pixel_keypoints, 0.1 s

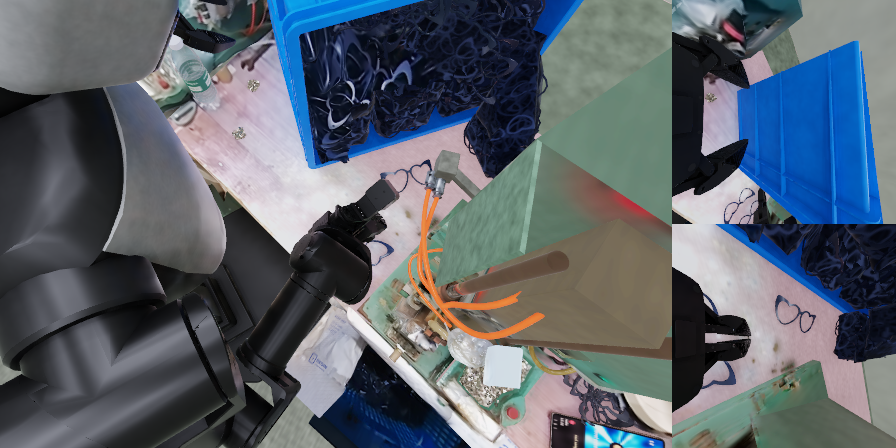R 110 -10 883, 48 -8 87, 55 80 -23, 4. L -204 -402 718, 80 -7 60, 25 94 -23, 92. Camera 858, 0 -27 -96

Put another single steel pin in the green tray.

R523499484541490485546498487
